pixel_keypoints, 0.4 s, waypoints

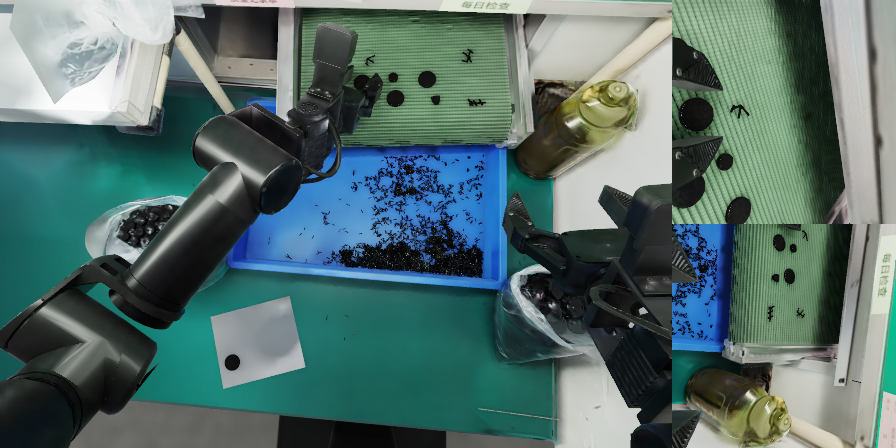R 296 -47 491, 9 -65 76, 99 -5 -16, 103. L 47 -267 659, 36 -62 70, 92 37 -14, 41. Camera 791, -7 -19 -98

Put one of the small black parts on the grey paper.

R755541501 L503320501537288502515277499
